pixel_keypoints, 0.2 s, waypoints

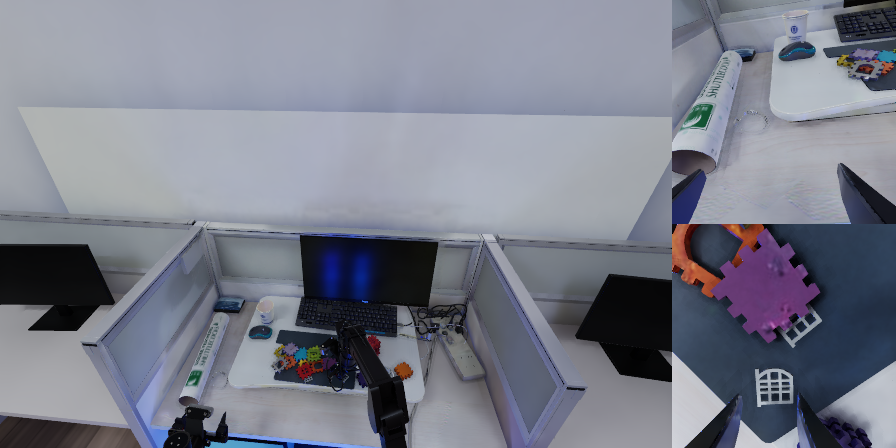R 27 536 1134, -14 78 61, 70 -36 61, 38. L -391 590 981, 7 -25 97, 99 11 -4, 87. Camera 1121, 0 -86 -50

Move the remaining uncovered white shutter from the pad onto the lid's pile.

R513696501503729504512716498 L355837500
